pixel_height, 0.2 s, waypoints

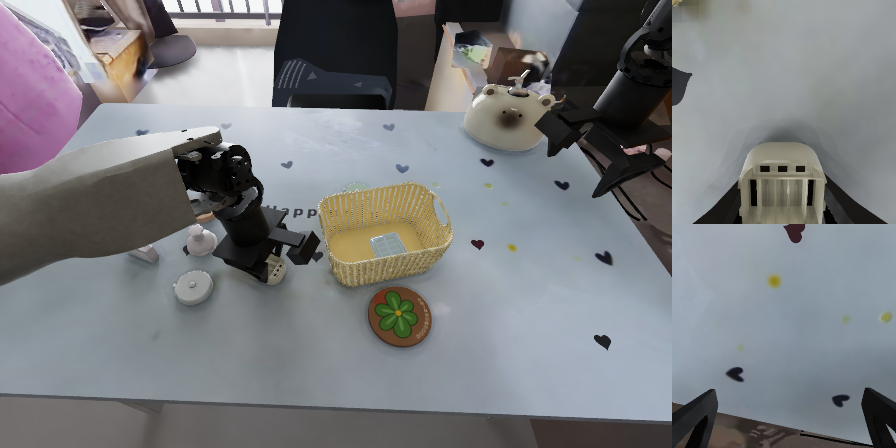R 355 330 369, 0 100 0, -28 0 96, 89. L -112 473 289, 14 99 -5, -39 1 -92, 42. Base. Head 0 51. Camera 492, 0 78 63, 100 0 0

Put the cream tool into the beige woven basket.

R577169162500500500500 L266265029498500501480 B500500500
